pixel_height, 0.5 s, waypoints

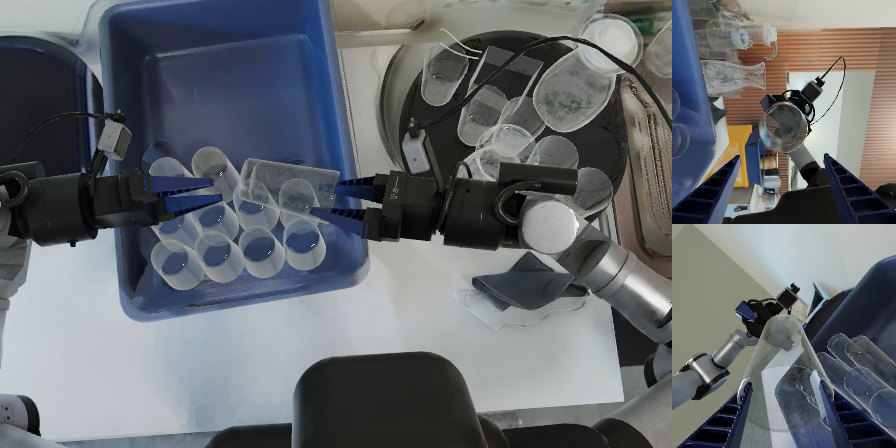R -19 979 249, -98 6 18, 16 72 68, 61. L -163 976 259, 98 0 19, 0 -100 0, 76. Camera 1269, 0 98 21, 100 0 0

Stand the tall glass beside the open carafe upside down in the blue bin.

R322197291501501500459 L253183293500500500501
